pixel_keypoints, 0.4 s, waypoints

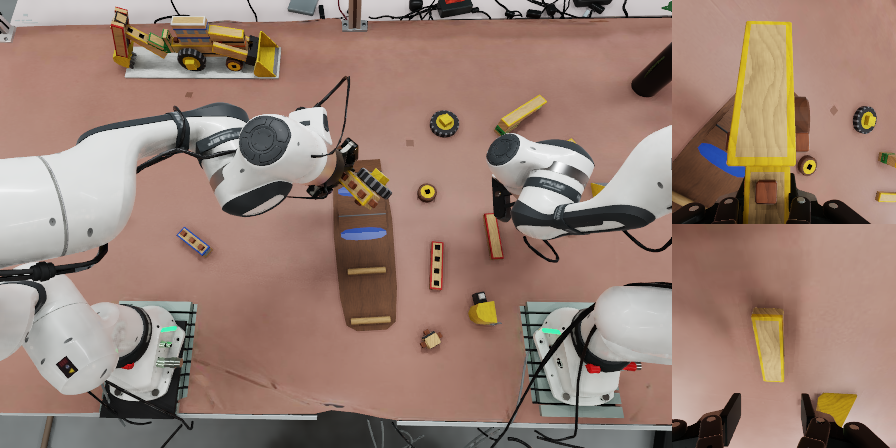R 552 -29 1010, 66 32 68, 9 -93 35, 54. L 19 -107 863, 33 1 95, 62 -75 -21, 32. Camera 1057, -3 -31 -95

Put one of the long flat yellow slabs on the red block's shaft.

R703467507722507506719471501 L489415501512421504506432497
